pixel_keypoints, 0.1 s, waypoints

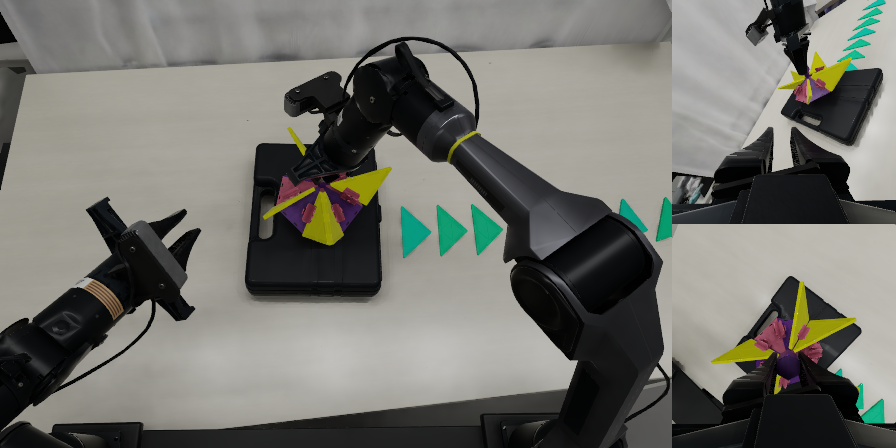R -17 -79 698, -34 29 90, 75 -50 44, 26. L -190 4 599, 40 -55 73, 48 81 35, 22. Camera 762, 4 -44 -90

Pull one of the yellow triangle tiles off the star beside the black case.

R527351506478405503490411486 L286597502366518496351482491
